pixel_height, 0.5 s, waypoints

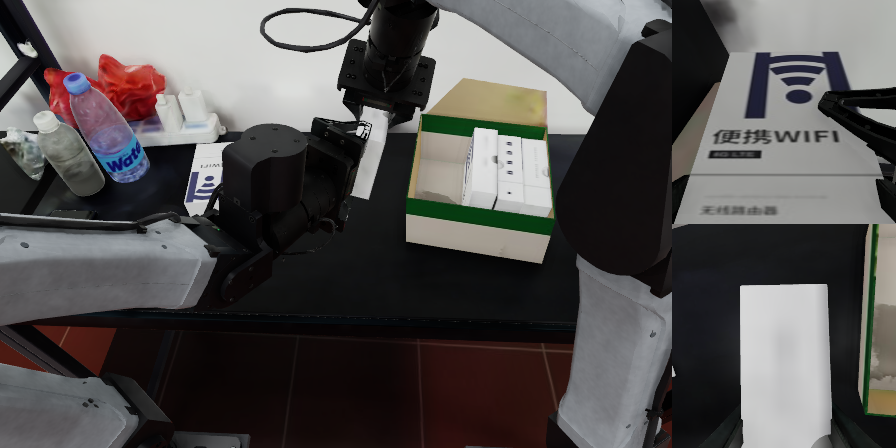R 39 362 469, -11 94 33, 96 18 -20, 36. L 10 387 414, 51 25 82, 21 -96 16, 86. Camera 555, -3 78 62, 100 3 0

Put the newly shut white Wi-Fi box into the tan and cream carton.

R375111204502499502464 L352160168500500501513
